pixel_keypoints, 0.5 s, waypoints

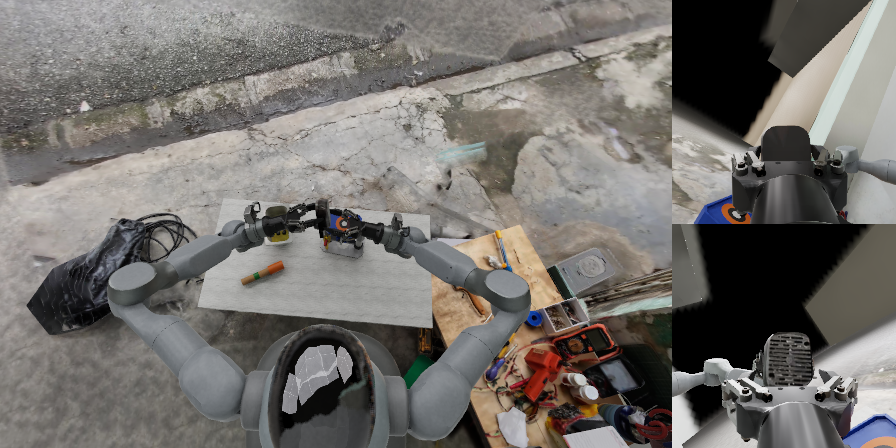R -35 -16 1094, -95 -25 -17, 1 -60 80, 96. L -43 -37 1073, 95 -24 -18, 1 61 -79, 74. Camera 1553, 1 -39 -92

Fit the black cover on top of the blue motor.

R523506498488499523489485476 L451496500486490516487475485
